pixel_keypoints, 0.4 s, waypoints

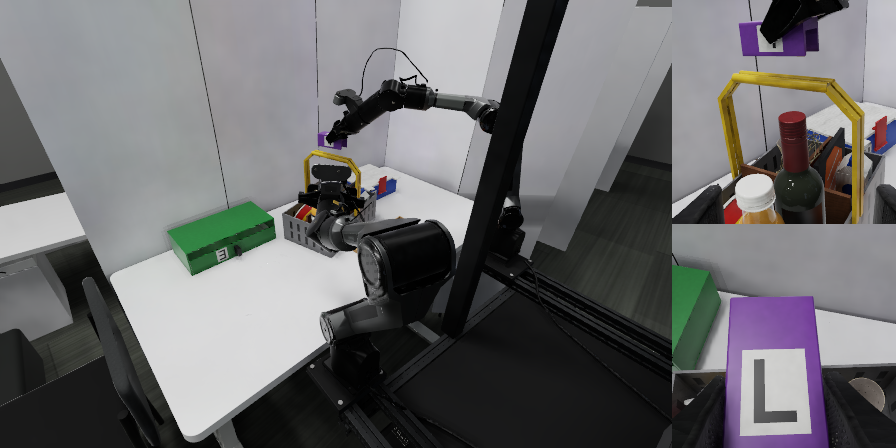R -5 -261 1007, -66 31 68, 55 -41 73, 36. L -8 -87 808, 3 -46 89, 100 9 1, 59. Camera 662, 0 -84 -54

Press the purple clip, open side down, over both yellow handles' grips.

R525346509495376524498374497 L495486501513456504477456505
